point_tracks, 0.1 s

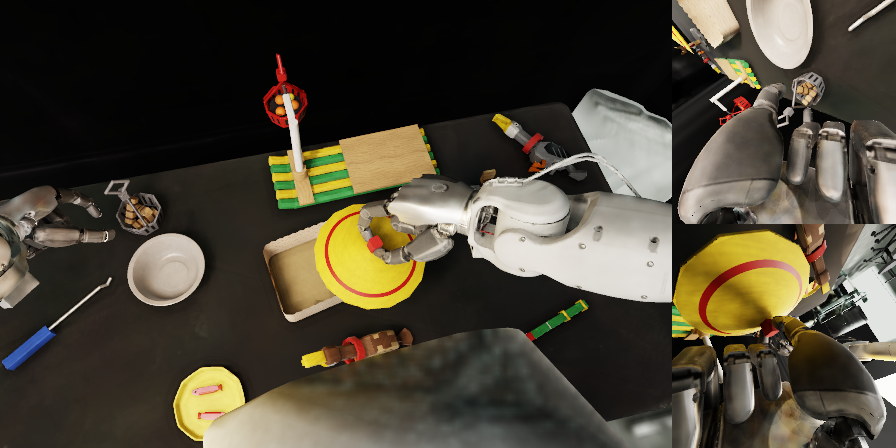R 55 33 691, -54 52 66, 43 84 -31, 14, tips -50 -80 196, -48 -102 197, -28 -75 100, -8 -78 94, 10 -86 82. L -377 3 746, 49 25 84, -64 -55 54, 47, tips -50 68 197, -49 125 198, -26 77 97, -6 80 93, 13 86 84. Camera 788, 0 -42 -91
0: (427.5, 201.2, 0.611)
1: (368.1, 236.5, 0.696)
2: (378.6, 256.1, 0.685)
3: (-0.050, -0.080, 0.196)
4: (-0.048, -0.102, 0.197)
5: (-0.028, -0.075, 0.100)
6: (-0.008, -0.078, 0.094)
7: (0.010, -0.086, 0.082)
10: (20.4, 204.8, 0.646)
11: (92.1, 214.6, 0.764)
12: (107.6, 237.8, 0.728)
13: (-0.050, 0.068, 0.197)
14: (-0.049, 0.125, 0.198)
15: (-0.026, 0.077, 0.097)
16: (-0.006, 0.080, 0.093)
17: (0.013, 0.086, 0.084)

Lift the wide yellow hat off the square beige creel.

0: (476.8, 224.1, 0.642)
1: (419.0, 261.5, 0.726)
2: (426.1, 272.4, 0.720)
10: (20.3, 204.9, 0.646)
11: (91.9, 214.2, 0.765)
12: (107.9, 238.2, 0.728)
13: (-0.050, 0.069, 0.197)
